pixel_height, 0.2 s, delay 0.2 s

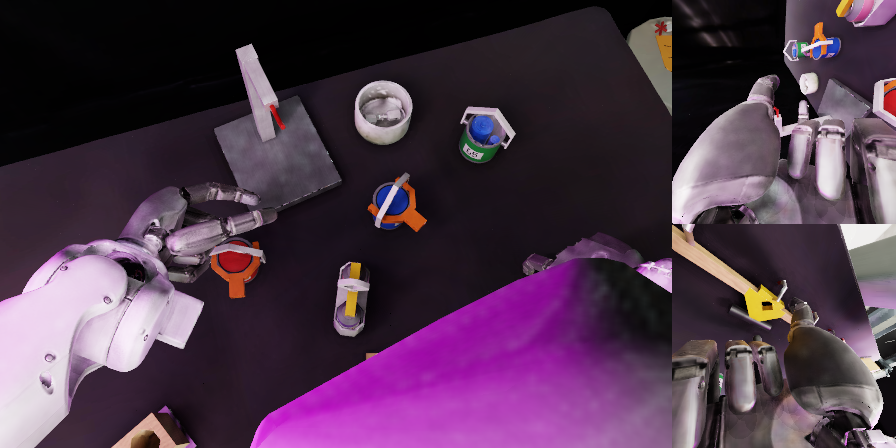R 309 765 154, 3 99 -10, 29 -10 -95, 75, tips -52 -57 196, -50 -150 200, -24 -81 96, -2 -80 90, 17 -88 80. L -88 587 219, 90 35 24, -43 71 56, 48, tips -47 69 189, -46 132 194, -24 86 93, -4 87 86, 15 92 76. Camera 795, 0 94 33, 100 0 0

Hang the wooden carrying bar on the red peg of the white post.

R552301018500500500472t503493500i504511501 L259212208500500500502t500501500i500500500
